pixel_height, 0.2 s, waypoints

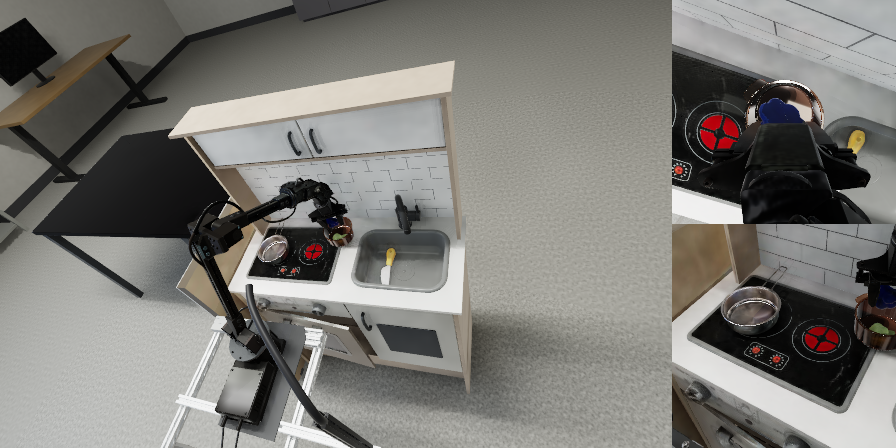R -236 684 639, -1 99 17, 100 0 7, 38. Camera 766, -24 72 66, 95 32 0

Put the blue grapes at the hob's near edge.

R323227082500502500463
